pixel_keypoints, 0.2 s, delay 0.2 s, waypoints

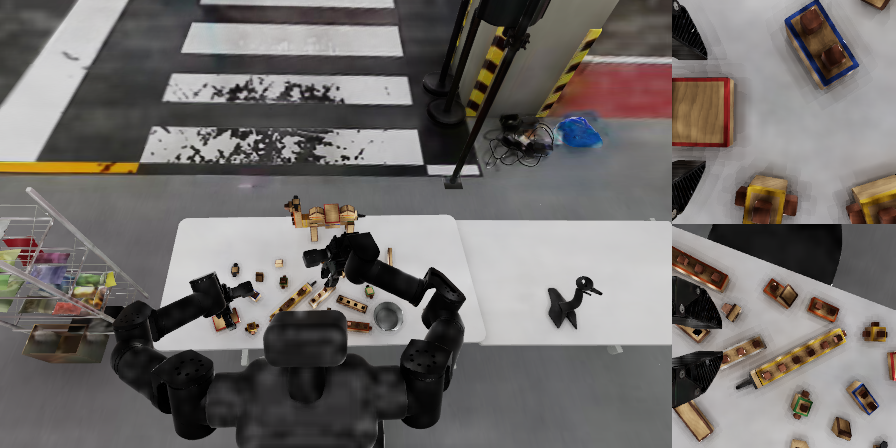R -32 199 1289, -27 58 77, -33 -80 49, 21. L -421 368 1427, -1 53 85, 43 77 -47, 87. Camera 1429, 2 -53 -85

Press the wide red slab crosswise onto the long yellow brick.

R500558500493592497488573502 L388624508400655509393623505
